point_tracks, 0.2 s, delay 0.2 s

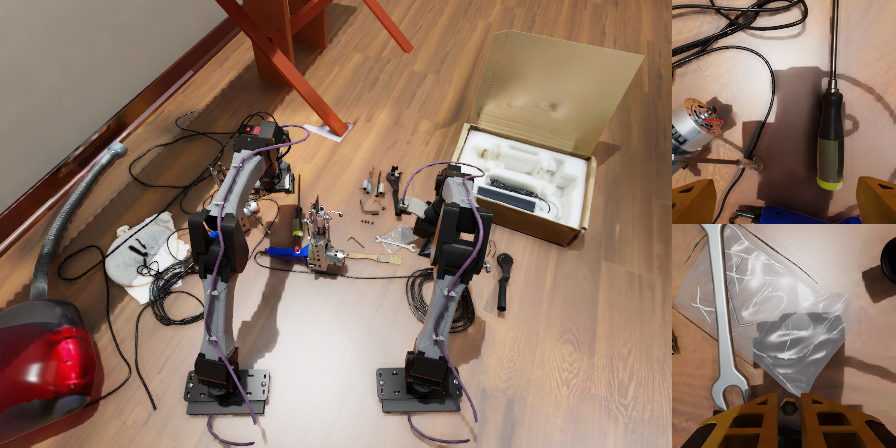R 243 20 1109, -31 47 83, 35 -75 56, 7. L -176 -95 1064, 0 30 95, 100 -5 2, 65. Camera 981, -2 -56 -83
0: (439.3, 210.7, 1.010)
1: (416.4, 234.1, 1.101)
2: (418.4, 227.2, 1.117)
10: (267.3, 172.4, 0.950)
11: (289.5, 190.1, 1.065)
12: (259.7, 191.4, 1.063)

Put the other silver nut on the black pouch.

0: (464.2, 205.8, 0.972)
1: (438.7, 226.3, 1.073)
2: (440.9, 221.1, 1.082)
10: (267.4, 172.5, 0.950)
11: (289.6, 190.1, 1.065)
12: (259.7, 191.4, 1.063)
